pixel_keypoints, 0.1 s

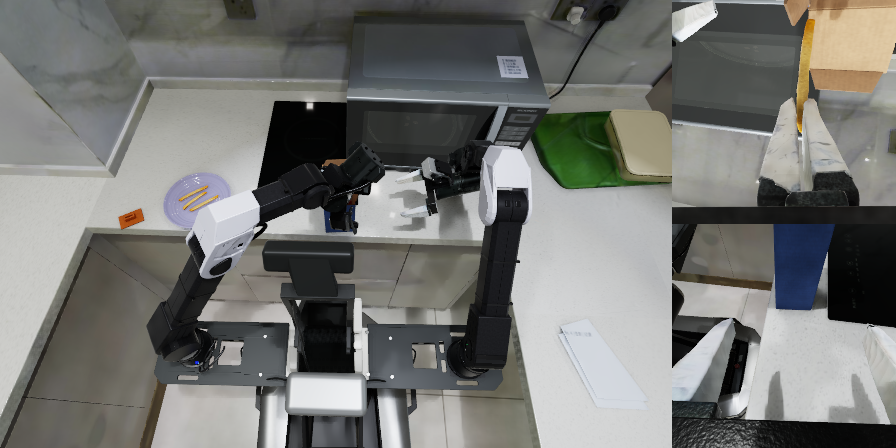R 170 -71 911, -93 20 30, -3 -87 49, 97. L 33 -114 805, 21 -34 92, -98 -13 17, 7. Camera 888, -2 -49 -87

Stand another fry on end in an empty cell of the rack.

R614443500569490498563429502 L502444531508429529516430531
